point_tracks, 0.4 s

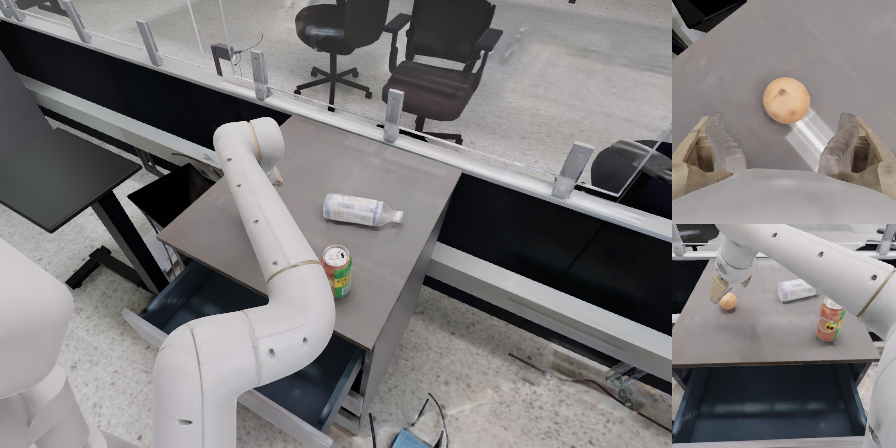R -198 -94 949, -14 21 97, 95 -26 20, 98. Camera 735, 0 -66 -75
0: (255.1, 170.5, 0.833)
1: (235.0, 192.5, 0.938)
2: (280.8, 181.5, 0.961)

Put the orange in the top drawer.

0: (255.5, 169.3, 0.838)
1: (234.9, 191.3, 0.942)
2: (280.8, 180.5, 0.966)
